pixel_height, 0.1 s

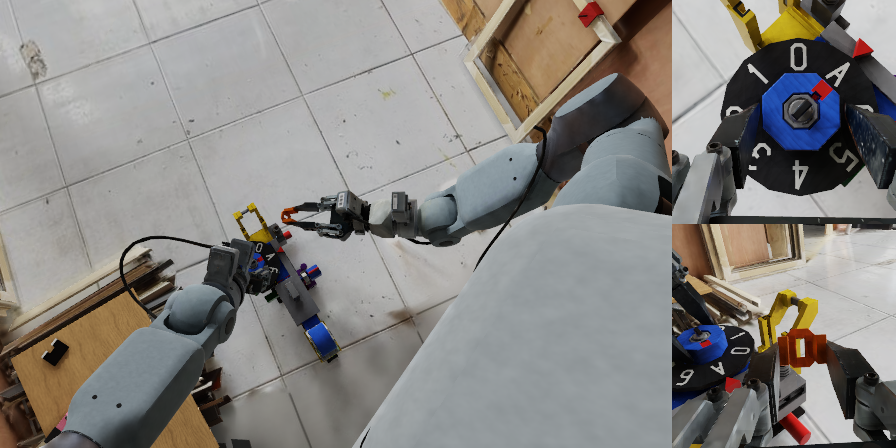R -84 1037 366, -97 23 10, 11 1 99, 30. L -167 1067 273, 12 86 49, 97 0 -23, 54. Camera 1181, 0 95 32, 100 0 0

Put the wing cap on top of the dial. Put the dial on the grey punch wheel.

R293217147500499500470 L253265116500500500505
